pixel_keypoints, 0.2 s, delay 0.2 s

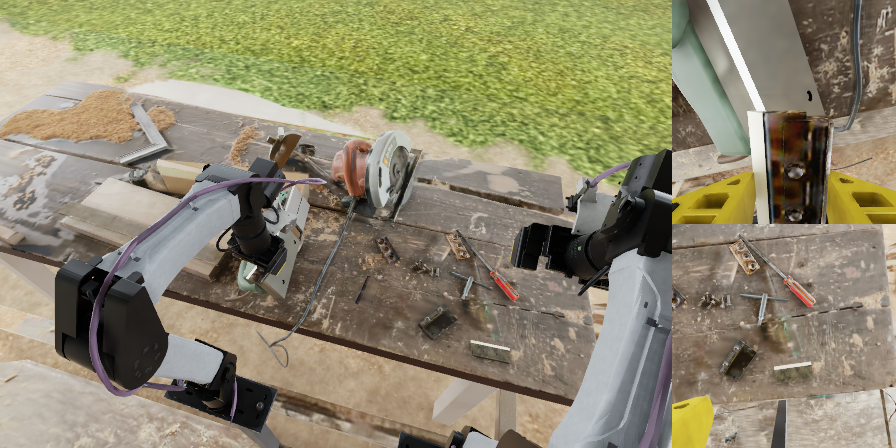R 340 60 536, 16 20 96, 95 23 -21, 94. L -146 81 726, 3 57 82, 88 37 -29, 34. Camera 777, 0 -63 -78

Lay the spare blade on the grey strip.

L382498495403548507395545489
